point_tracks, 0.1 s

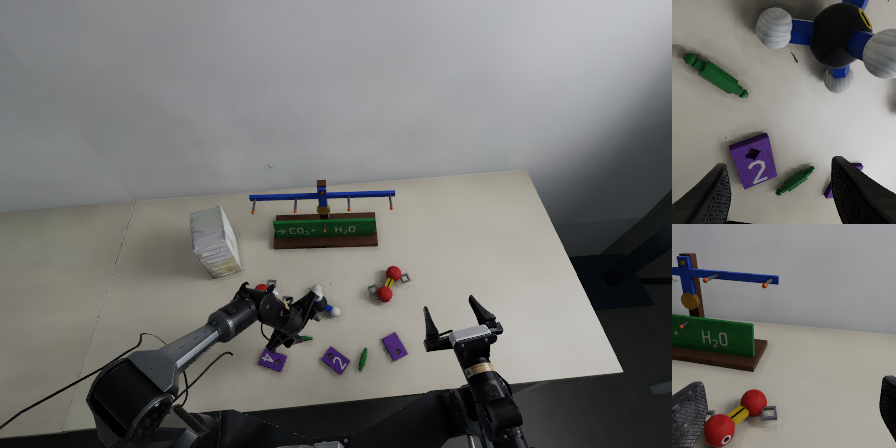R 253 186 795, -19 -73 66, 97 -23 3, 100. L -73 255 880, 39 44 81, 63 -77 11, 57. Camera 983, -3 -56 -83
0: (473.7, 360.2, 0.716)
1: (423.8, 313.7, 0.793)
2: (475.6, 301.0, 0.797)
10: (281.4, 316.1, 0.783)
11: (316.6, 315.0, 0.884)
12: (296.4, 340.0, 0.876)

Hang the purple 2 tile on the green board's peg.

10: (294.3, 318.4, 0.798)
11: (325.8, 323.2, 0.897)
12: (306.3, 348.3, 0.878)
